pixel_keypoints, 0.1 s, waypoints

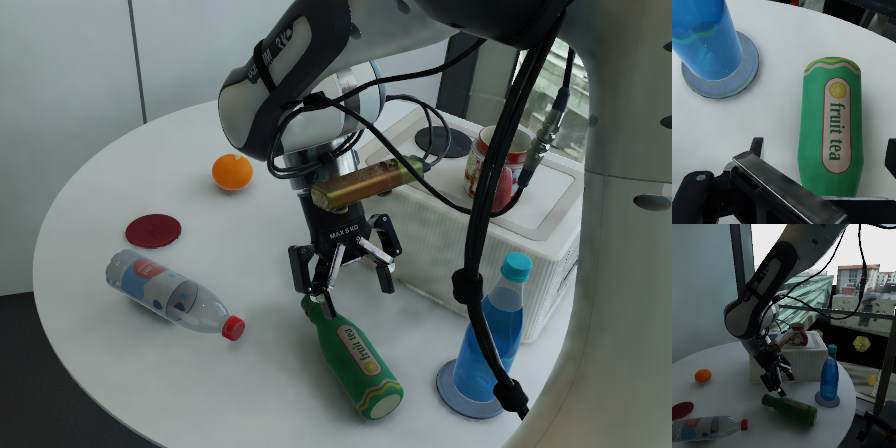R 33 107 830, 28 95 16, -83 32 -45, 88. Camera 702, 8 -78 -62

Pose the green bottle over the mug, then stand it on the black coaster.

R496492507550603507481643509
